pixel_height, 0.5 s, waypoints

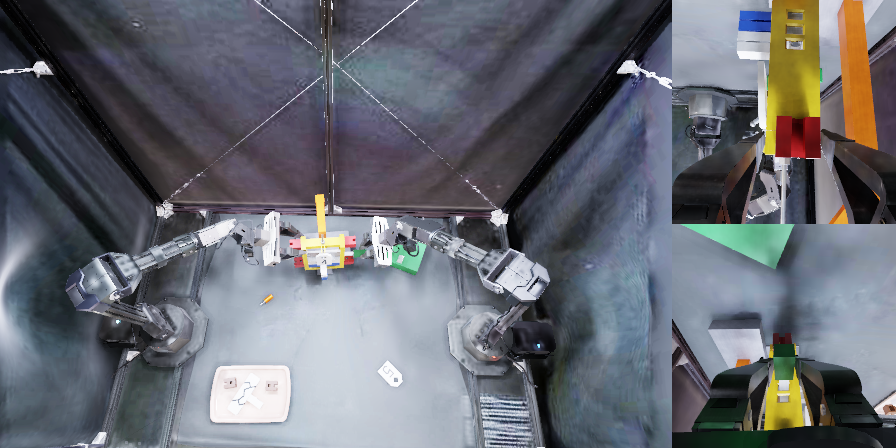R 83 1127 475, -44 90 -1, 4 1 -100, 20. L -97 1037 463, 77 64 5, -7 0 100, 42. Camera 1236, 0 89 45, 100 0 0

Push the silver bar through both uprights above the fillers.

R359252113501500497489 L302244199500500500459
